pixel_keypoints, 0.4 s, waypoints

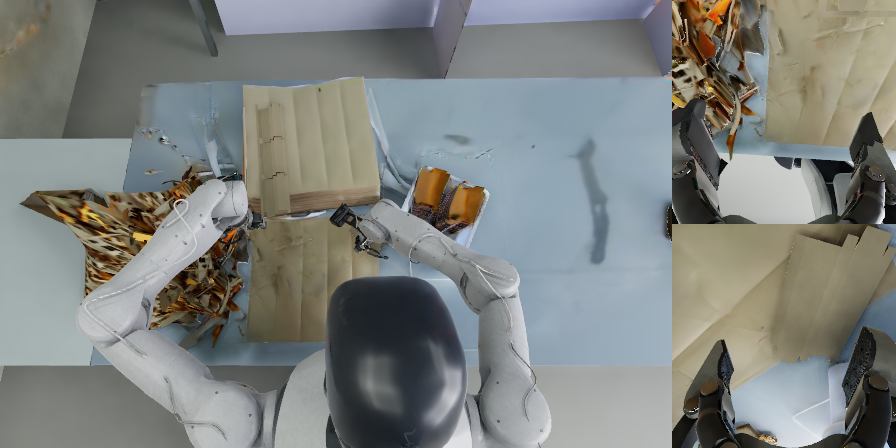R 92 49 1340, -11 23 97, 62 -75 25, 89. L -249 9 1169, -1 25 97, 99 -11 4, 100. Camera 1338, -1 -34 -94

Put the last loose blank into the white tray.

R532518526515550523536509525 L400488500432501500388509500
